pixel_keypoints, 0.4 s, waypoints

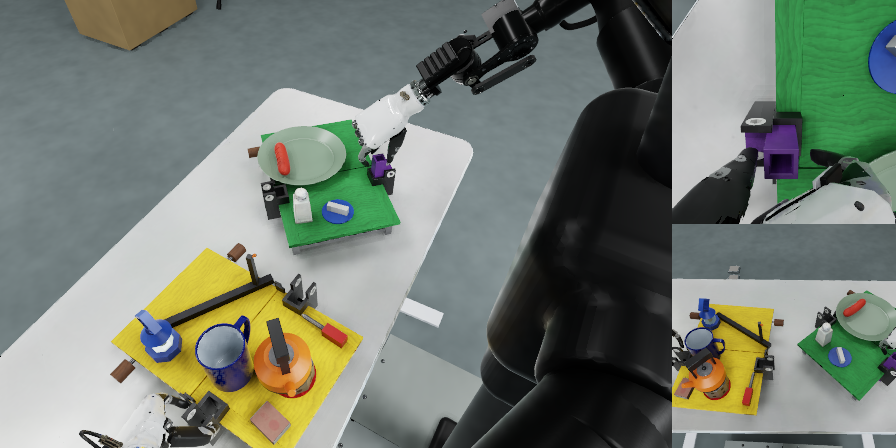R 89 -131 939, 1 65 76, -96 21 -17, 40, tips -16 115 200, -17 170 214, -29 117 165, -49 121 160, -70 124 156. L -196 275 634, 47 16 87, -81 -30 50, 55, tips 19 93 206, 20 177 208, 30 114 157, 51 119 153, 72 124 149. Camera 697, 0 -64 -77

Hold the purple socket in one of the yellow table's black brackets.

R546338499546406497538409504t500505498i499492500 L290823501346771503384814497t500500500i500500500
